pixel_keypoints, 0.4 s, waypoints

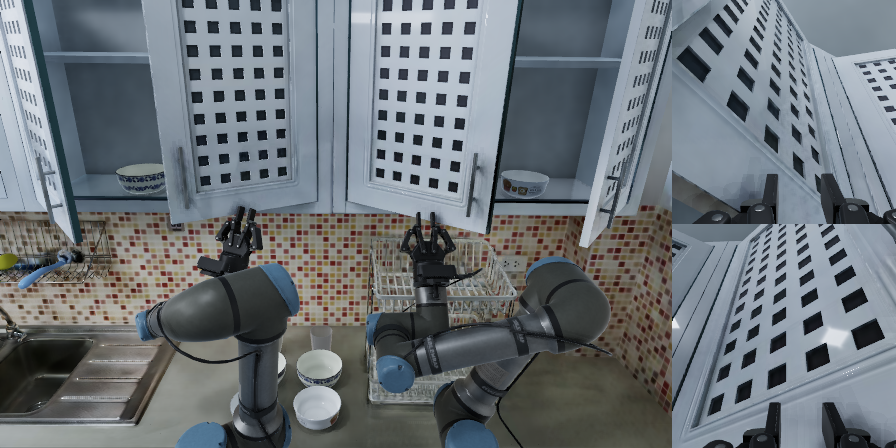R 223 -17 1145, -1 -97 23, 100 0 3, 30. L -231 -31 1186, 23 -97 7, 89 18 -43, 31. Camera 1057, 0 -93 -37

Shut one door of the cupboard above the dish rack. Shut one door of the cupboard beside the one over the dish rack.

R595553510582484520604485518 L394545505414481513400477510
